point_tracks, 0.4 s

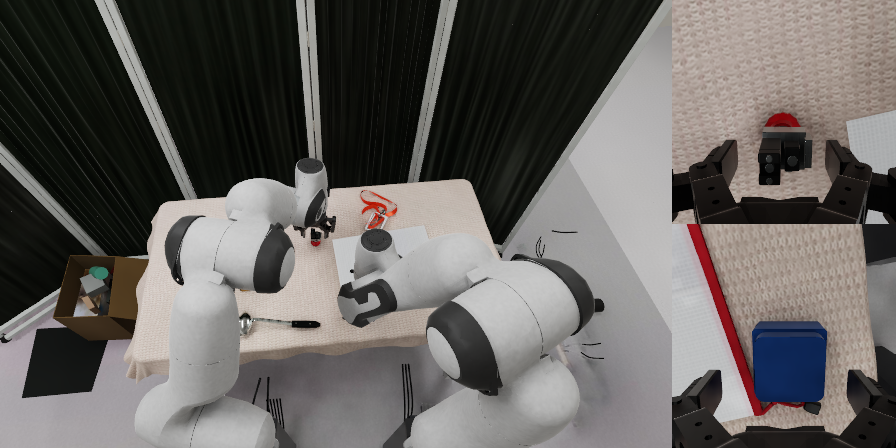R 89 217 1154, 0 56 83, -9 83 -55, 85. L -69 33 1311, -1 56 83, 100 5 -3, 61. Camera 1156, 0 -56 -83
0: (369.8, 281.2, 1.055)
1: (367.9, 283.0, 1.183)
2: (366.1, 317.0, 1.125)
10: (313.5, 212.4, 1.212)
11: (327.3, 234.7, 1.310)
12: (302.6, 233.4, 1.312)

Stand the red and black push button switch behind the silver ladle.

0: (369.7, 281.3, 1.054)
1: (367.7, 283.0, 1.183)
2: (365.9, 317.1, 1.125)
10: (314.8, 212.5, 1.216)
11: (328.2, 234.6, 1.314)
12: (304.7, 233.6, 1.316)
